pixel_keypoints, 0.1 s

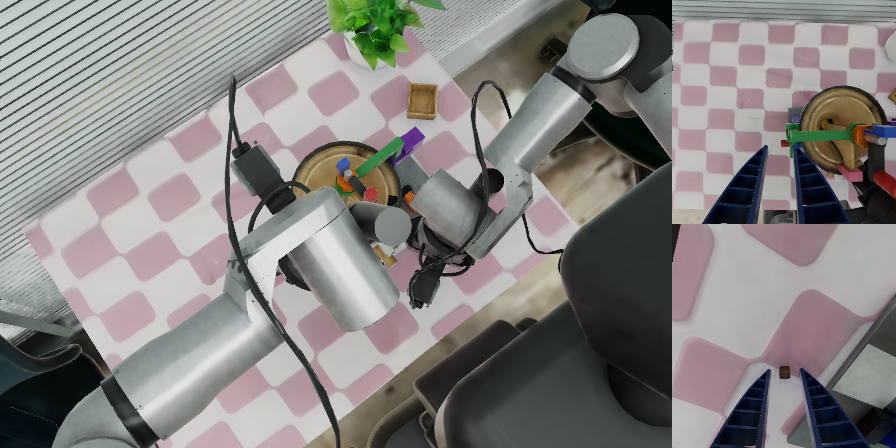R 169 50 1124, 0 24 97, -92 -38 9, 29. L -71 0 837, -25 -11 96, 78 -61 13, 24. Camera 1120, 0 -25 -97

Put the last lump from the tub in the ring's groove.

R606521503600546504589539501 L464518500458487500434515500
